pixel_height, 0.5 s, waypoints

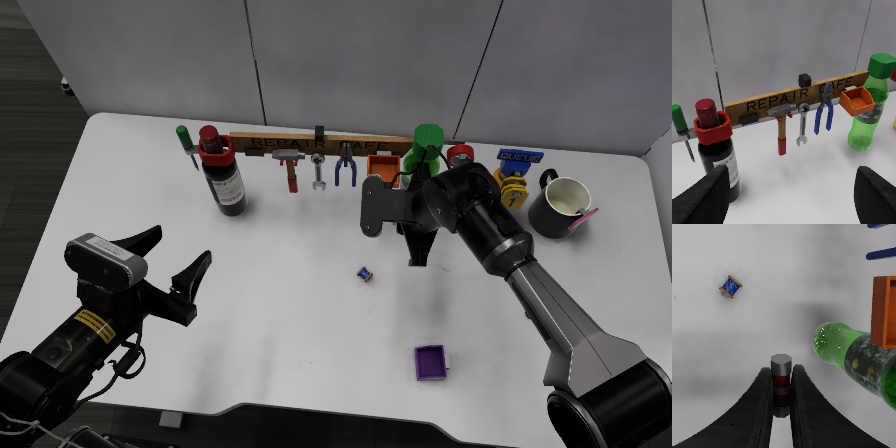R 102 716 373, -16 94 31, 7 -30 95, 8. L -193 596 272, 43 34 84, 89 0 -46, 68. Camera 938, 0 89 46, 100 0 0

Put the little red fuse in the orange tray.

R387158234520504507492 L178249343500500500501
